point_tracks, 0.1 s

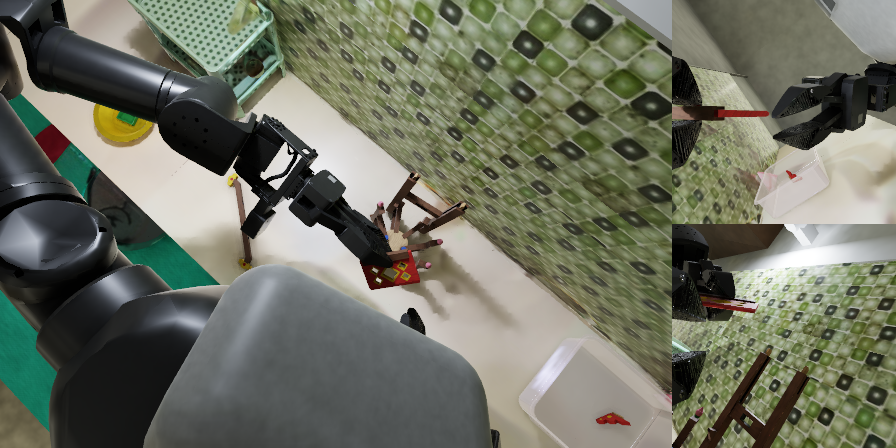R 119 153 580, -10 -99 -11, 50 -14 86, 23. L 77 52 535, 75 67 3, 30 -38 88, 10. Camera 851, 0 -15 -99
0: (414.4, 386.9, 0.593)
1: (404.6, 322.8, 0.561)
2: (413.1, 313.1, 0.598)
10: (327.3, 205.4, 0.531)
11: (388.4, 254.1, 0.548)
12: (385.1, 263.2, 0.522)

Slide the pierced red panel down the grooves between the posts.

0: (433.7, 394.4, 0.564)
1: (416.1, 323.0, 0.545)
2: (436.1, 314.1, 0.591)
10: (341.4, 183.5, 0.467)
11: (405.9, 238.7, 0.496)
12: (403.7, 247.2, 0.481)
